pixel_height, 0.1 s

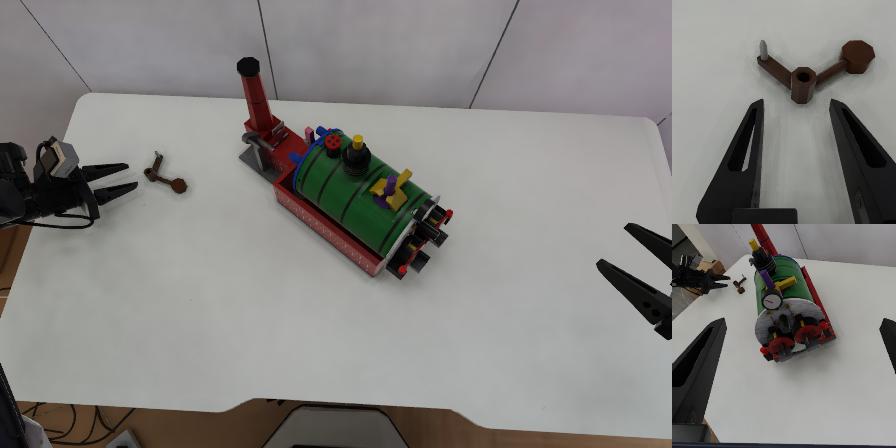R 318 451 159, -67 11 73, 70 41 58, 97. L -384 694 387, 76 38 53, 57 1 -82, 42. Camera 729, 0 92 39, 100 0 0

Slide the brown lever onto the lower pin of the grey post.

R626251279500500500500 L140176024499501500501
